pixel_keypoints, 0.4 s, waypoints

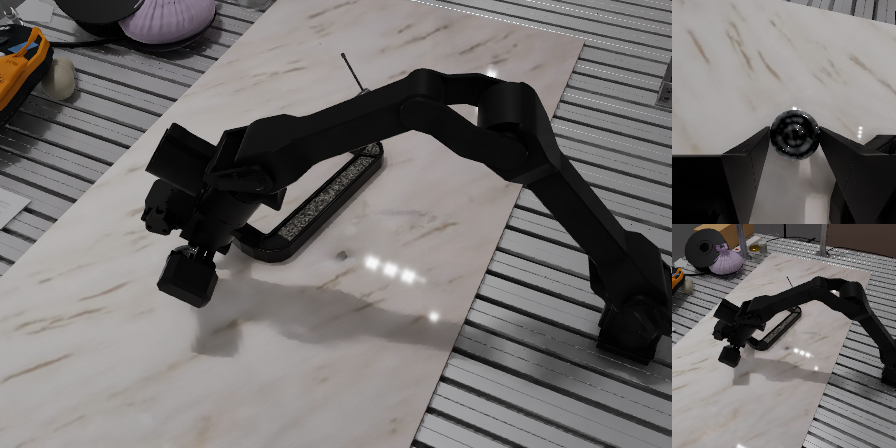R -195 50 901, -50 51 70, 17 -74 65, 49. Camera 737, -4 -67 -74

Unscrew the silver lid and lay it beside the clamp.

R386510513345607514358552509
